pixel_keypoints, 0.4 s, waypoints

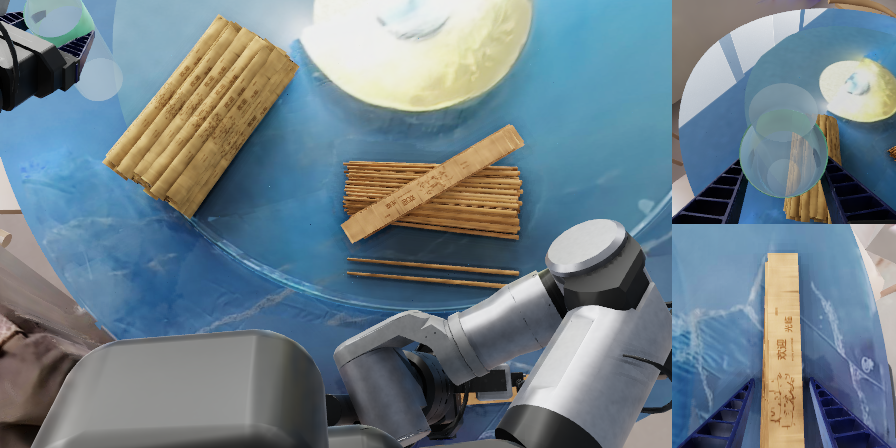R 169 232 1078, 50 17 85, 7 97 -24, 55. L -303 -222 865, 35 -59 73, 90 41 -11, 61. Camera 1084, 0 -24 -97

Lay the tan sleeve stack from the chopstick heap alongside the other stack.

R585621424611574435629669432 L158275500256220501205187499
